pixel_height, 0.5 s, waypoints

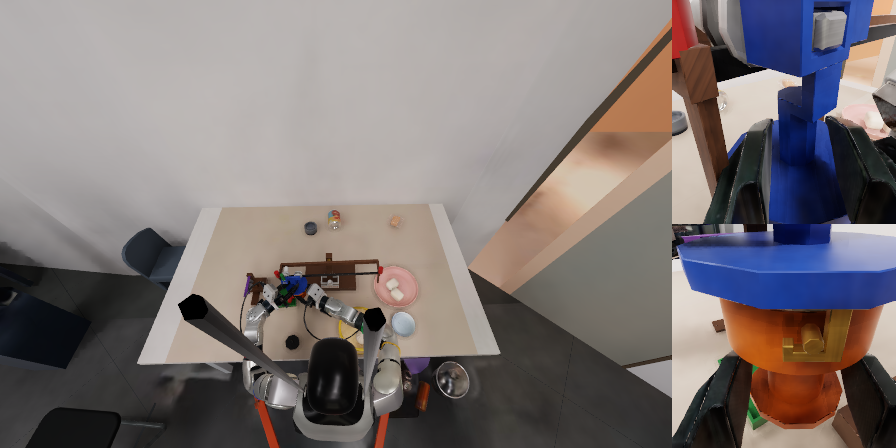R -147 963 430, -86 17 48, 48 -4 87, 47. L -160 882 424, 71 -9 70, 70 -6 -71, 30. Camera 1077, 0 78 63, 100 0 0

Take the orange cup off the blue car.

R299290114500499500453 L294282190498497500470
